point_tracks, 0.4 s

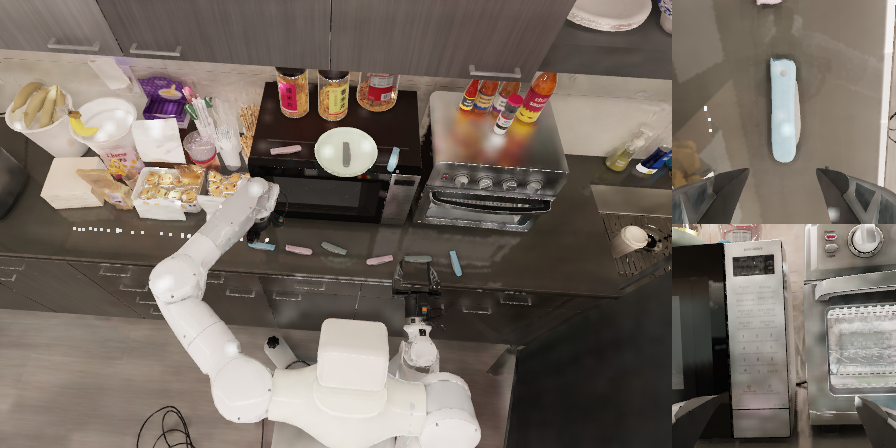R 242 122 1198, 2 -95 32, 100 5 8, 76. L -259 36 1281, -19 45 87, -19 85 -48, 38. Camera 1216, 2 -50 -87
0: (417.0, 303.8, 1.159)
1: (399.9, 263.3, 1.194)
2: (430.6, 264.7, 1.202)
10: (257.2, 217.9, 1.177)
11: (254.0, 242.9, 1.267)
12: (259.1, 227.4, 1.296)

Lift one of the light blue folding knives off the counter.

10: (256.6, 219.0, 1.183)
11: (253.4, 243.7, 1.274)
12: (258.5, 228.4, 1.302)
